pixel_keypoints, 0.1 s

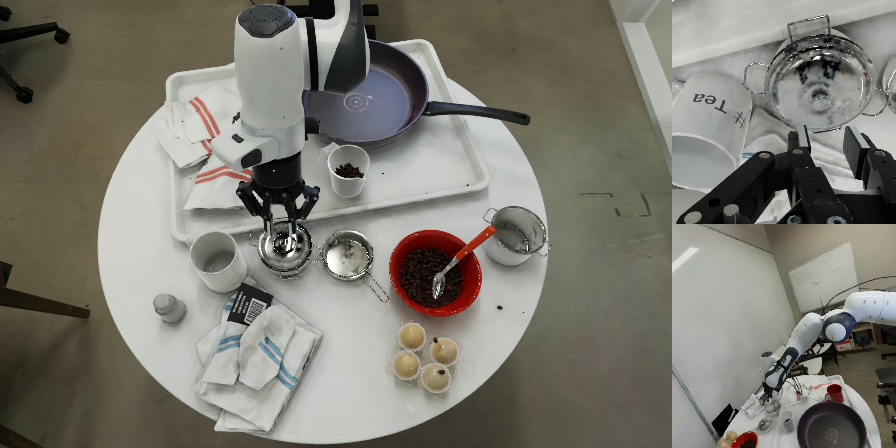R -95 8 739, -4 74 67, 100 8 -3, 29. Camera 769, 1 -46 -89

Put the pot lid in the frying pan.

R443434526431514524462517523
